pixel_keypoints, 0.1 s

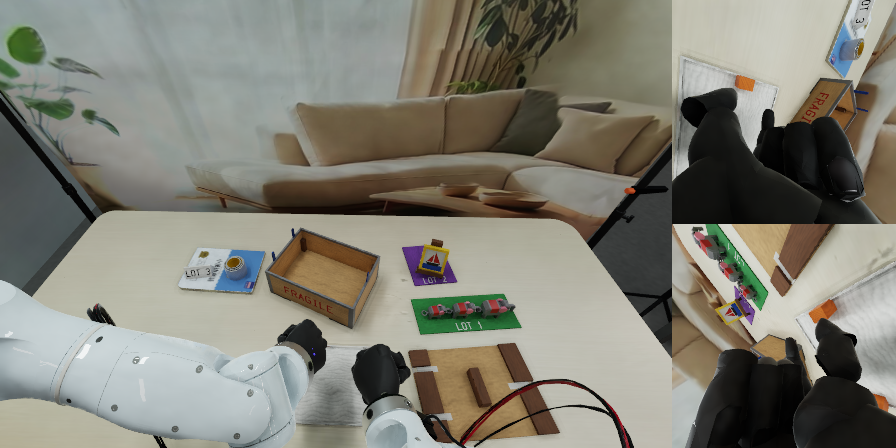R 96 290 599, 13 51 85, 8 85 -53, 38, tips -11 -129 194, -9 -174 193, -20 -127 109, -5 -129 101, 11 -125 93. L -86 274 592, -29 69 66, 31 -58 75, 37, tips -29 112 192, -29 158 187, -33 122 110, -15 126 104, -3 128 97. Camera 704, -1 -72 -70

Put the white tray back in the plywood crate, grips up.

R549709500546695502551748497t501499500i501501500m500500500r500500500l500500500 L467662522459689514448733503t501501500i500499500m500500500
